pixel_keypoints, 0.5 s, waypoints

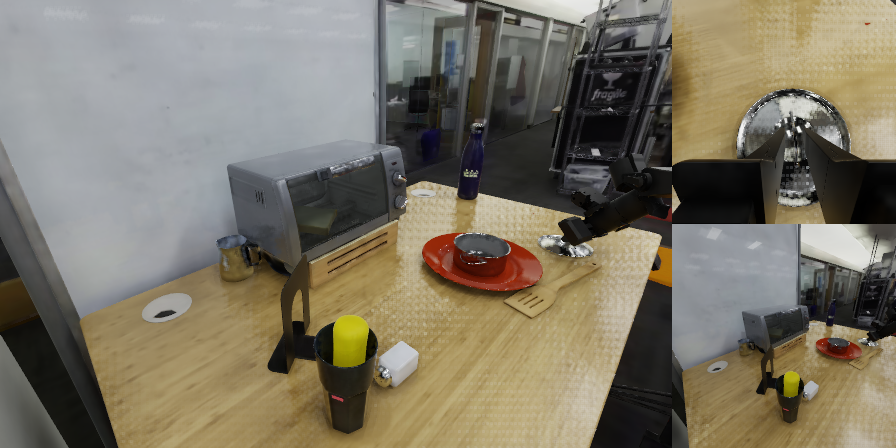R 588 35 825, -23 45 86, 91 -20 35, 17. Camera 423, -3 -91 -42

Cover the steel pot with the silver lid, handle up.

R775490505724526503736520506
